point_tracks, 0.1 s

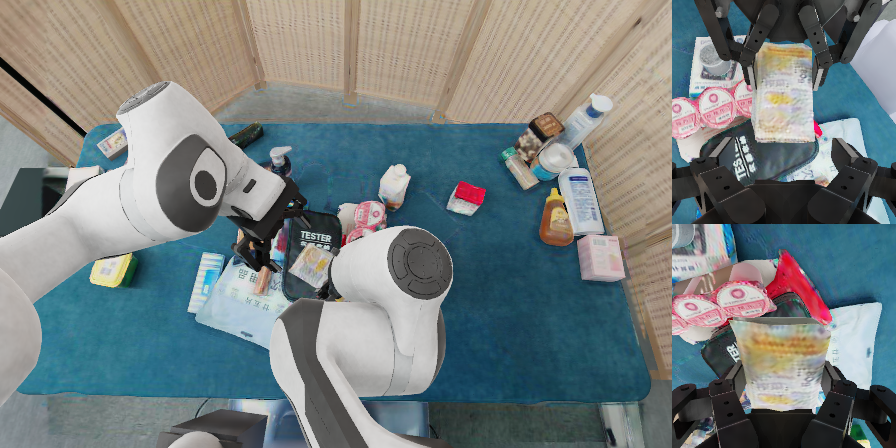R -6 95 657, -27 18 95, -52 80 -30, 63. L -79 39 640, 41 55 73, -52 80 -31, 85. Camera 840, -1 -36 -93
0: (353.1, 273.1, 0.543)
1: (344.2, 257.3, 0.669)
2: (320.2, 295.9, 0.644)
10: (252.0, 206.4, 0.552)
11: (274.4, 270.9, 0.623)
12: (307.3, 222.5, 0.656)

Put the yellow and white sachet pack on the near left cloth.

0: (350.5, 267.9, 0.547)
1: (336.5, 262.0, 0.667)
2: (323.8, 282.3, 0.654)
10: (254.2, 206.9, 0.557)
11: (276.7, 270.5, 0.628)
12: (309.3, 222.3, 0.660)
